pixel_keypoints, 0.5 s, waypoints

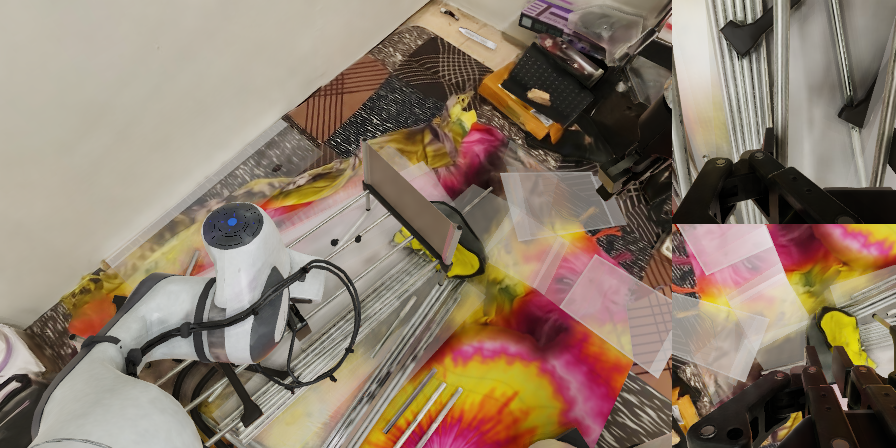R 382 -49 592, 1 45 89, -90 39 -18, 16. L -90 161 779, 8 48 87, -61 -67 42, 77. Camera 890, 0 -44 -90

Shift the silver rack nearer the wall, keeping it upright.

R836364499787439500764455499 L449545487451567479468603502
